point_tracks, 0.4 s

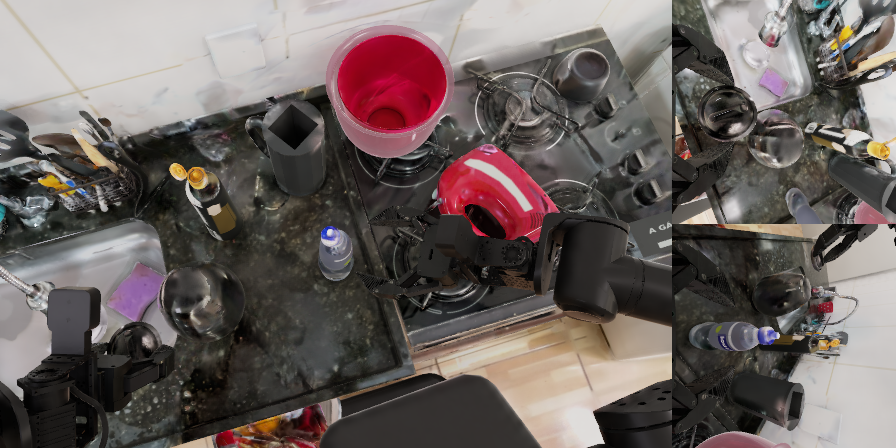R 36 37 903, -86 -8 51, 26 -92 29, 82. L -292 181 828, 2 -9 100, 100 3 -1, 79. Camera 1170, 0 -30 -95
0: (428.9, 255.8, 0.842)
1: (350.3, 277.6, 0.888)
2: (366.2, 218.1, 0.918)
10: (101.9, 376.3, 0.708)
11: (170.6, 348.4, 0.827)
12: (103.4, 346.1, 0.828)

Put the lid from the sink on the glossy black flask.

0: (429.0, 255.7, 0.842)
1: (350.4, 277.5, 0.889)
2: (366.2, 218.2, 0.918)
10: (136.8, 359.4, 0.677)
11: (189.1, 332.9, 0.796)
12: (148.6, 329.8, 0.797)
